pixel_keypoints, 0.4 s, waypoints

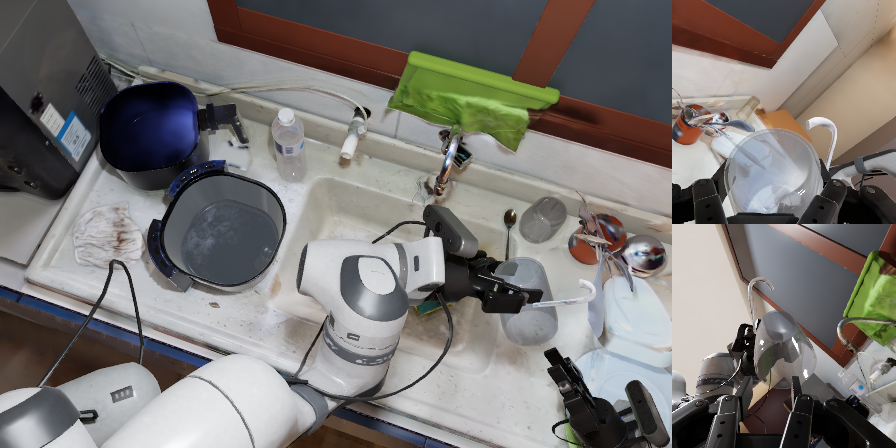R 353 225 909, -59 -78 -23, 20 -41 89, 40. L 289 89 864, 96 9 26, 19 45 -87, 74. Camera 1193, 0 -37 -93

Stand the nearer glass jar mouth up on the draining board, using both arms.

R752786500719724503715692498 L606597484690615494674592458
